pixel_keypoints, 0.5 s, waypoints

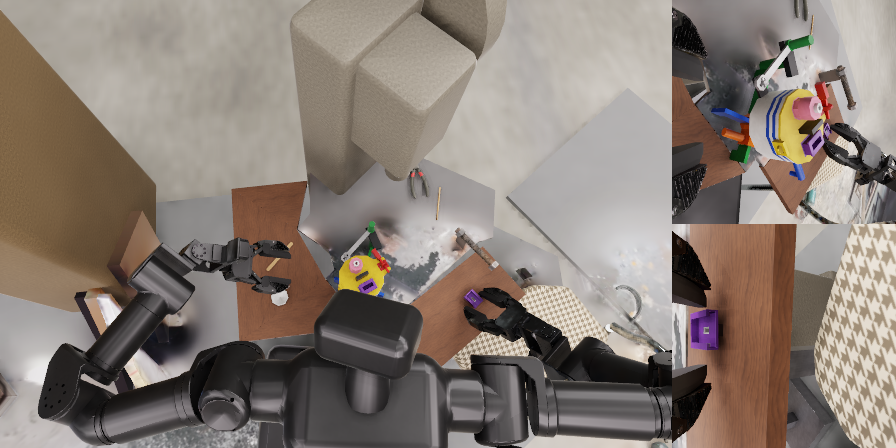R 388 217 1285, -48 -26 84, -74 64 -23, 51. L -119 112 1144, 81 16 56, 3 95 -32, 54. Camera 1302, 1 -32 -95

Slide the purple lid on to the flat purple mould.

R670639503641607500634618507 L409559500453591499453544501
